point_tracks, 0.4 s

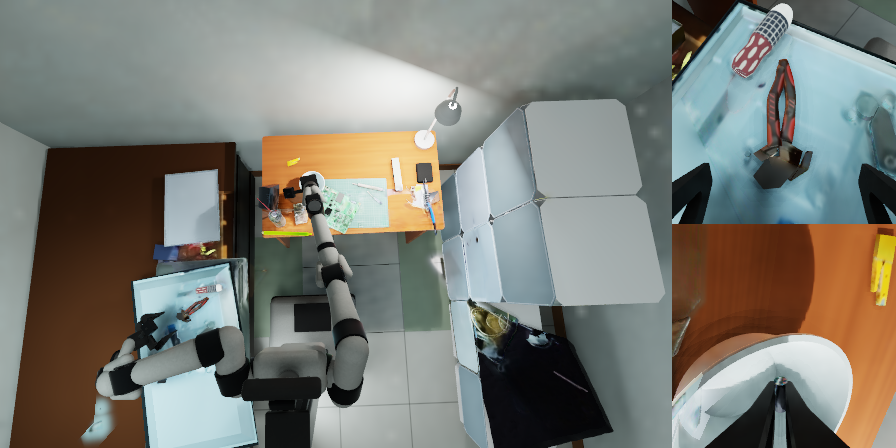R -113 -175 1482, -12 -34 93, -20 -91 -36, 6. L -629 370 1304, 56 -32 76, 63 76 -14, 82. Camera 1465, 0 -19 -98
0: (310.9, 189.9, 1.370)
1: (310.0, 185.8, 1.486)
2: (308.7, 180.0, 1.477)
10: (135.8, 341.5, 1.213)
11: (175.6, 333.9, 1.297)
12: (160.3, 312.1, 1.312)

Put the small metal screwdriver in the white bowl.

0: (310.7, 190.4, 1.373)
1: (310.3, 187.5, 1.492)
2: (308.1, 178.4, 1.477)
10: (135.8, 341.5, 1.213)
11: (175.6, 334.0, 1.297)
12: (160.3, 312.1, 1.312)
